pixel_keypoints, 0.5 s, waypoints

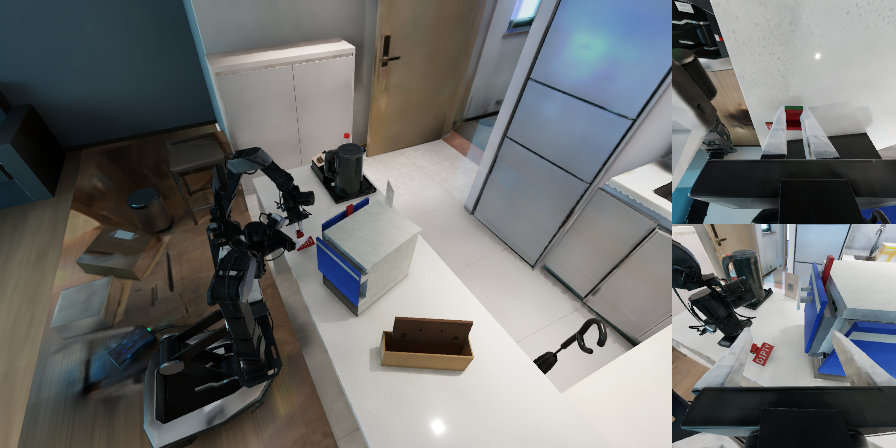R -141 21 1111, 65 -39 65, 75 46 -47, 101. L -166 33 1380, 13 82 56, 87 -36 33, 22. Camera 1055, 0 -71 -70

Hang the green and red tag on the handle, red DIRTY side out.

R434531500448496502473522498 L462468489474504470469506482
